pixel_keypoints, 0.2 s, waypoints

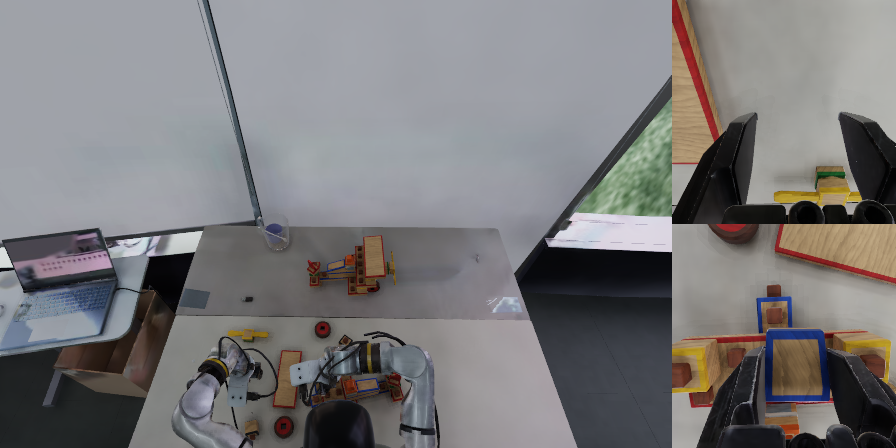R -38 418 911, -22 66 71, -18 -75 64, 31. L -243 429 993, 3 55 84, -100 -3 5, 45. Camera 1086, -2 -65 -76

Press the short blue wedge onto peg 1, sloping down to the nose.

R488731519479762527478750505 L404712500403725500427726500
